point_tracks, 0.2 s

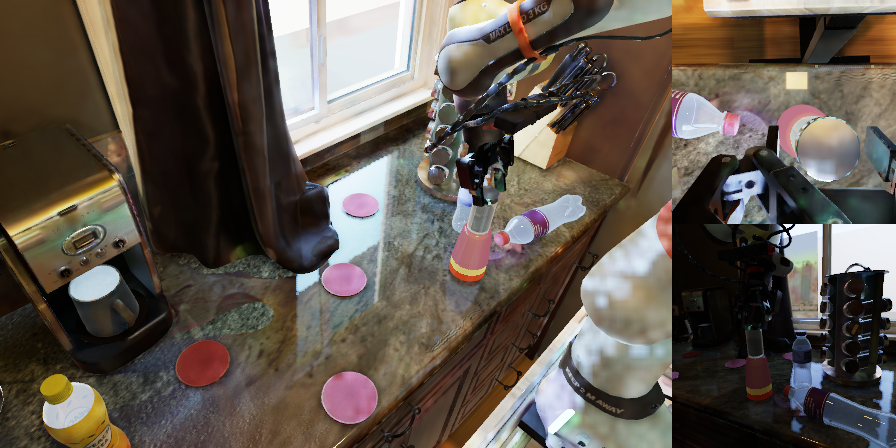R 292 -55 881, 23 88 42, -76 43 -49, 66. Camera 749, 0 -75 -66
0: (483.9, 134.6, 0.831)
1: (503.0, 186.4, 0.902)
2: (476.0, 204.4, 0.860)

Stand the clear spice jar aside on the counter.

0: (484.0, 134.2, 0.829)
1: (502.9, 186.0, 0.901)
2: (475.9, 204.2, 0.859)
